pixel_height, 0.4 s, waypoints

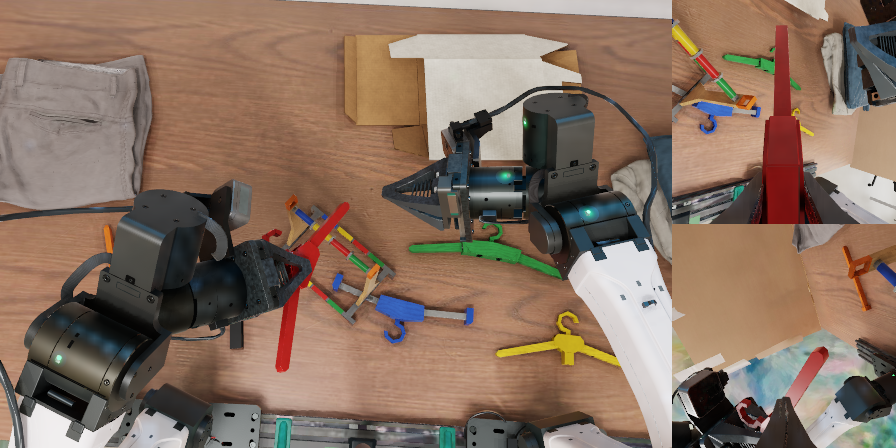R 63 616 227, -95 29 10, 24 91 -33, 0. L -44 597 133, 68 65 33, 67 -74 8, 16. Camera 921, 0 96 30, 100 0 0

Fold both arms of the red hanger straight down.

R393203303498499501500 L289235318513486514484
